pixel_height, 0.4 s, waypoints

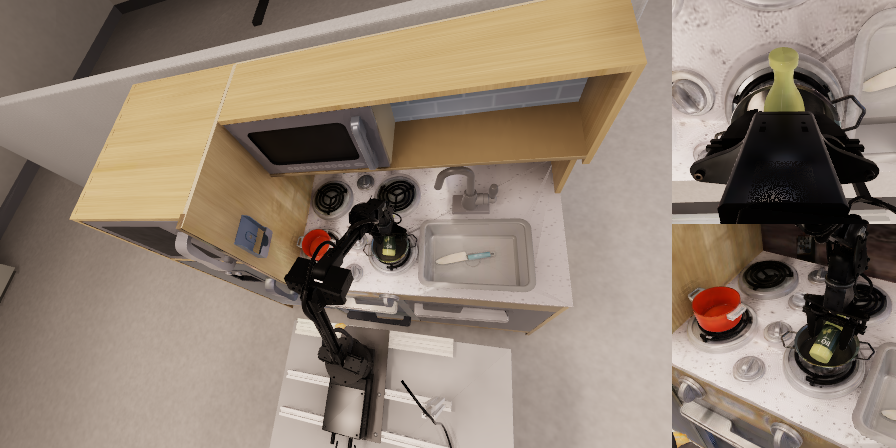R -140 819 331, -3 99 -11, 97 1 -22, 42. Camera 940, -30 86 42, 94 33 0

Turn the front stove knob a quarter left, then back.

R372244159502501500488
